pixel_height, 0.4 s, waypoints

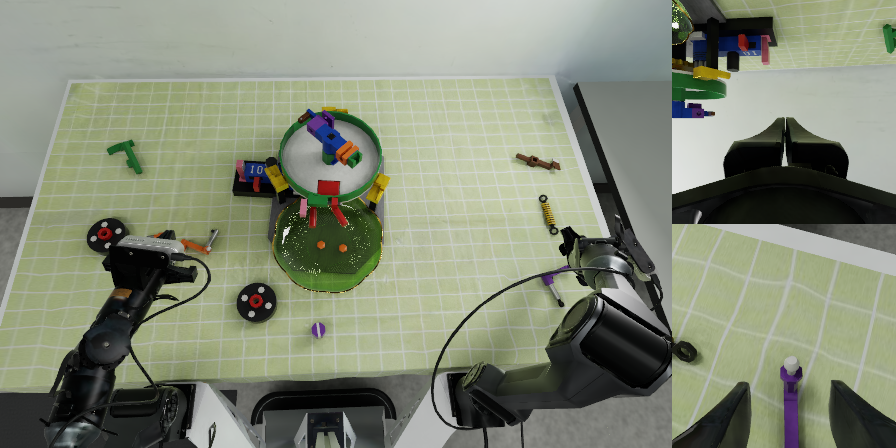R 548 795 274, 45 86 24, 38 6 -92, 41. L -269 650 259, 12 42 90, -99 0 13, 0. Camera 868, 3 91 41, 100 -3 0

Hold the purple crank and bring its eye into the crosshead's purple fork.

R580264070499501500499 L169238218
